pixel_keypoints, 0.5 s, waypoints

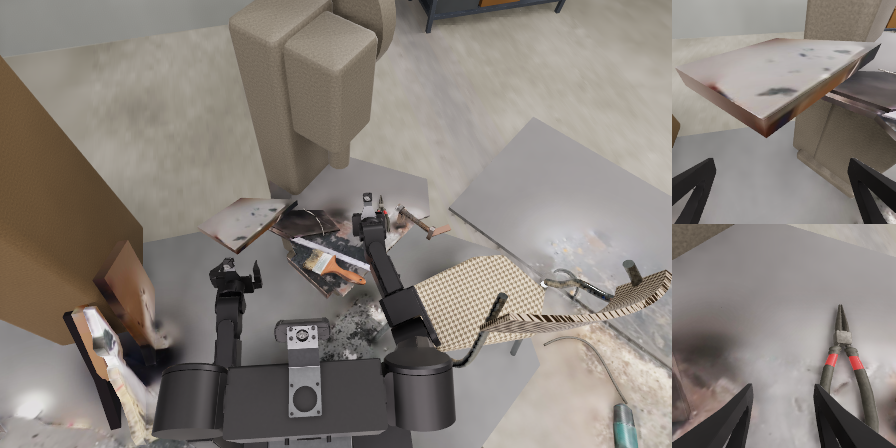R 97 -22 1357, -6 -30 95, 100 -8 3, 46. L -296 126 1257, -4 -61 79, 100 -5 1, 99. Camera 1205, 0 -50 -86

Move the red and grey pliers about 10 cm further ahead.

R542514507527495507550494505 L398604500423559500386562500
